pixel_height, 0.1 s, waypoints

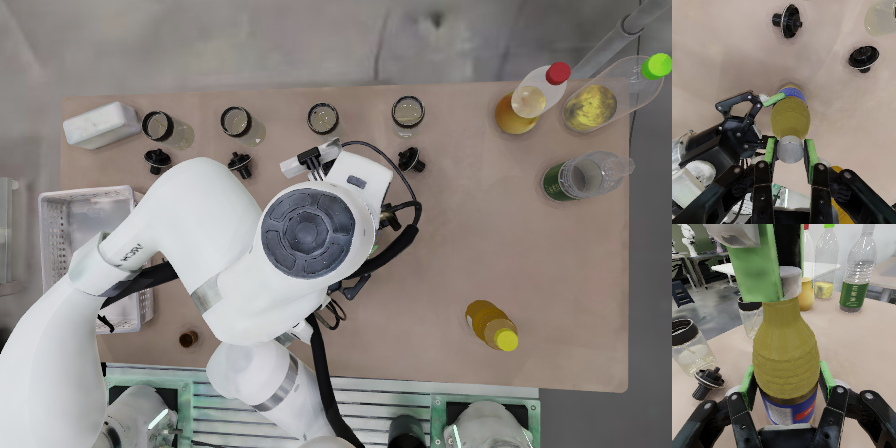R -62 749 -8, 66 22 72, 74 0 -67, 65. L -61 647 -4, 0 100 0, 92 0 40, 30. Camera 852, -14 99 1, 99 14 0

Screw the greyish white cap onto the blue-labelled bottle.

R359234104500500500461 L354232194500518500470
